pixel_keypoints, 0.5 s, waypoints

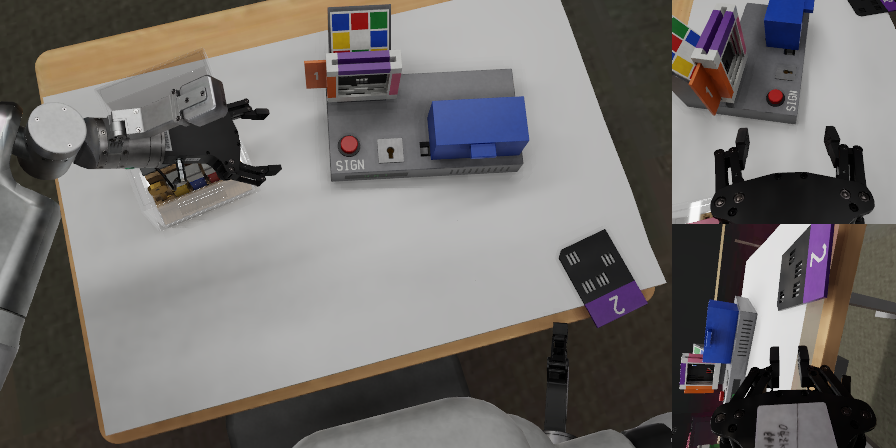R 303 151 1031, 18 -87 45, 27 49 83, 16. L -92 -103 957, 84 -7 53, 23 94 -24, 68. Camera 1058, 0 -25 -97

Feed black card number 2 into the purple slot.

R753802543768668517761672517 L336379500434430500420328501
